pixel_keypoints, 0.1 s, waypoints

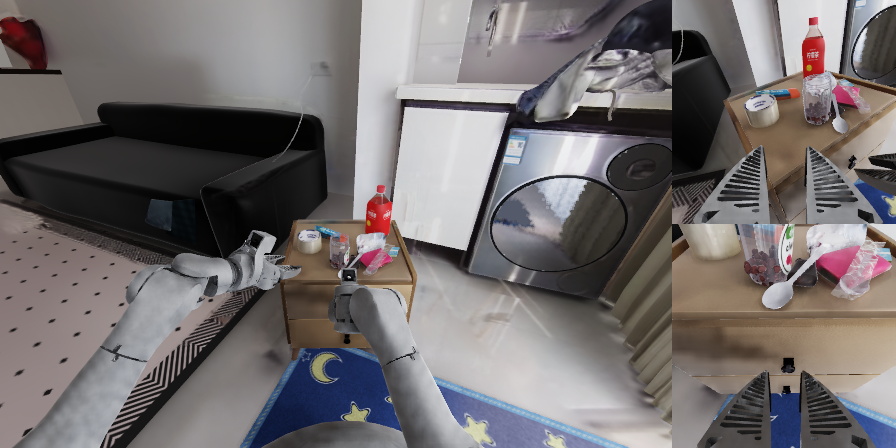R 32 259 829, 1 31 95, 100 0 -1, 40. L -136 118 791, 37 6 93, 84 39 -36, 54. Base. Camera 879, 0 -87 -50

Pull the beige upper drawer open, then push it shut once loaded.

R512627529503627525518627525 L429566500463568502445553498 B499500500
